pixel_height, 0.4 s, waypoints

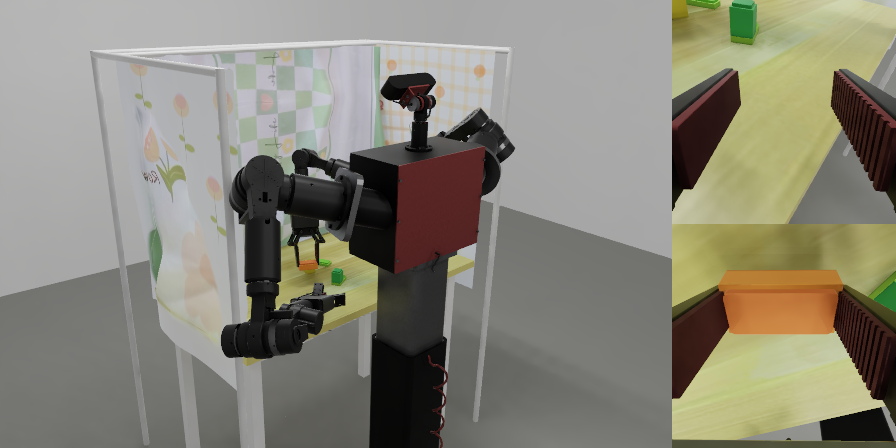R -97 821 1858, 6 97 -25, 97 0 25, 59. L -8 830 1627, 33 31 89, 94 -13 -31, 54. Camera 895, 0 34 94, 100 0 0

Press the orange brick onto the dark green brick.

R325257095501437501493 L331283073510503506502
